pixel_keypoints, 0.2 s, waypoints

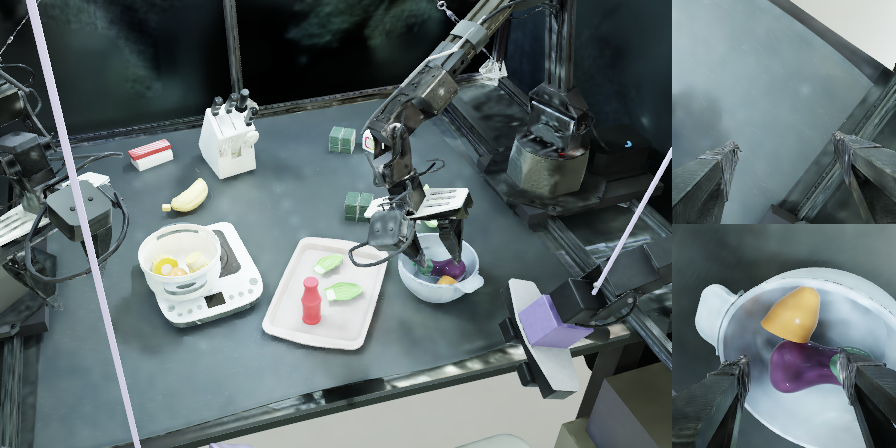R 153 52 1023, 37 82 44, -83 8 55, 46. L -294 72 784, 20 86 48, -59 49 -64, 48. Camera 744, 0 -78 -62

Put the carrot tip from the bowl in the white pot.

R583459530625566512589572509 L199457500218619502265572498
